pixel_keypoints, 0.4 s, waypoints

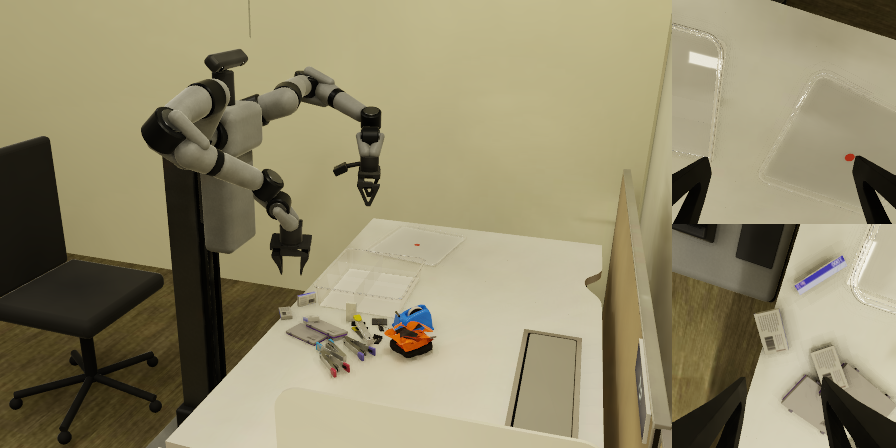R -116 119 1766, -2 88 48, 100 4 -2, 47. L 101 -80 2100, 0 94 35, 8 -35 93, 89. Camera 850, 0 -94 -34

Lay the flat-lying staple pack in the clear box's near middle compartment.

R448545507435601508463597515 L553398543546445540559460544
